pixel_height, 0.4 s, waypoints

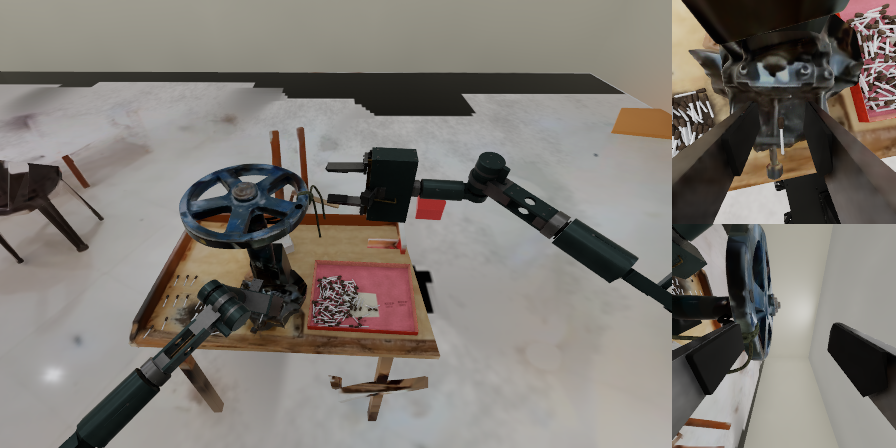R -3 379 529, -100 -1 8, 1 -100 -1, 70. L -195 739 484, 12 87 48, 97 0 -23, 36. Base. Camera 825, 0 68 73, 100 0 0

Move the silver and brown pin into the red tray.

R334183446500500500499 L262304082499499500486 B500500500
